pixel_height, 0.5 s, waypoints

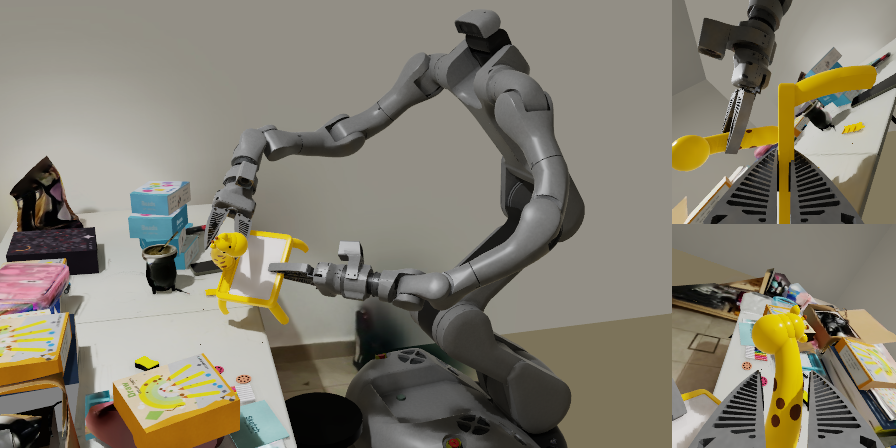R -262 642 1596, -12 50 -86, -92 -39 -10, 62. L -146 717 1642, -94 1 33, 24 71 66, 14. Base. Camera 881, 0 34 94, 100 0 0

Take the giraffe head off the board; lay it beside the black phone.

R221248240500500500461 L275270164500500500486
